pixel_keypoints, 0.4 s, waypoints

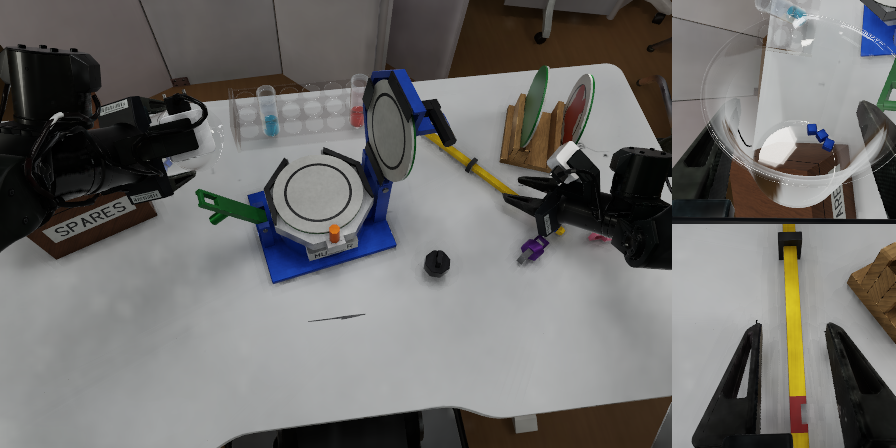R 292 -54 799, -62 -30 72, 69 -65 33, 37. L -186 -95 584, 32 -29 90, 26 94 21, 73. Camera 721, 0 -45 -89

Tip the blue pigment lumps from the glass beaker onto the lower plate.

R756481500671468499693432501 L387397641421423625421334625
